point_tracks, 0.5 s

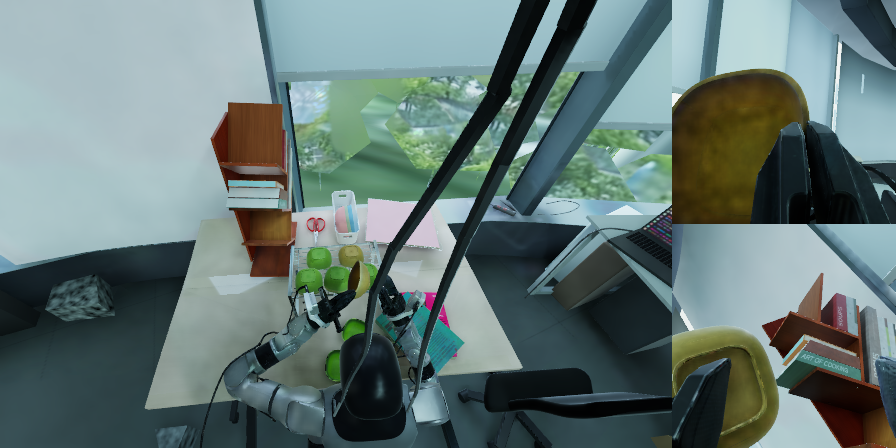R 125 156 781, -43 -90 -3, 34 -20 92, 69. L 40 174 704, 77 -60 -21, 30 64 -71, 1. Camera 1021, -1 -67 -74
0: (399.5, 319.1, 0.786)
1: (378.0, 286.8, 0.741)
2: (384.3, 274.6, 0.822)
10: (315.5, 319.0, 0.730)
11: (353.5, 297.3, 0.696)
12: (350.6, 290.3, 0.712)

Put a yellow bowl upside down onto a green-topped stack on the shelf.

0: (391.3, 318.6, 0.783)
1: (378.8, 289.6, 0.712)
2: (376.2, 274.0, 0.797)
10: (325.0, 316.2, 0.705)
11: (354.4, 280.1, 0.685)
12: (350.9, 275.7, 0.702)
